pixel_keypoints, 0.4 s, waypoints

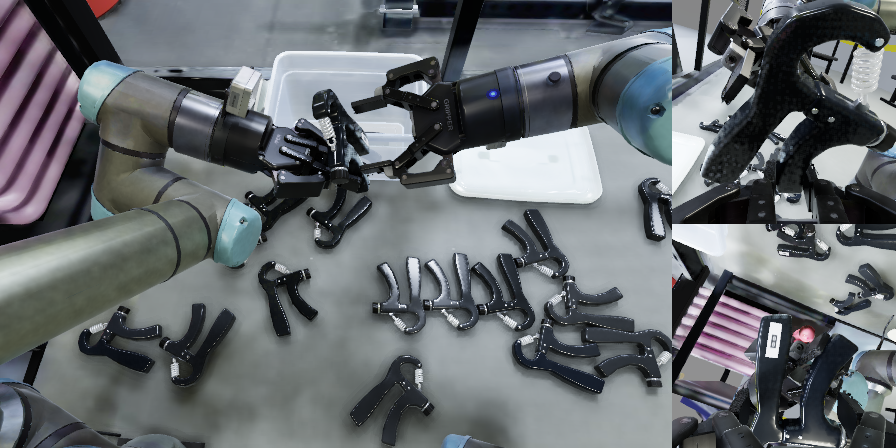R 31 -102 489, -93 15 34, 10 98 -15, 73. L 20 -62 525, 95 30 12, -14 72 -68, 25. Camera 765, -2 -48 -88

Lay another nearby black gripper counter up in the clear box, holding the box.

R626334494518318494526424495 L428381495518434512519419480
